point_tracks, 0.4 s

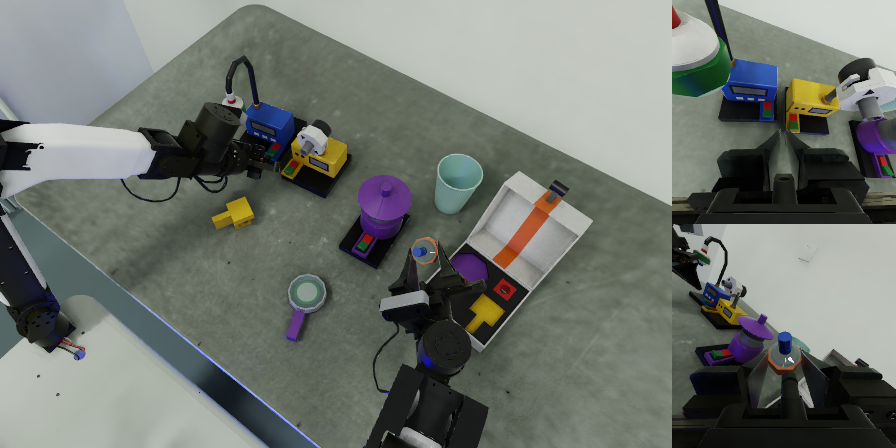R 144 45 775, 0 -87 50, 85 -26 -46, 42. L -137 -123 929, 47 -11 88, 86 27 -42, 7. Camera 821, 0 -50 -87
0: (433.2, 324.3, 0.715)
1: (408.1, 256.2, 0.789)
2: (444.0, 247.1, 0.761)
10: (222.7, 159.4, 0.823)
11: (270.3, 161.4, 0.923)
12: (259.0, 158.4, 0.934)

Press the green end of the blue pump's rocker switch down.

0: (480.1, 322.1, 0.710)
1: (482.2, 265.3, 0.802)
2: (512.9, 276.6, 0.787)
10: (236.7, 155.6, 0.852)
11: (270.3, 148.3, 0.960)
12: (261.3, 145.2, 0.964)
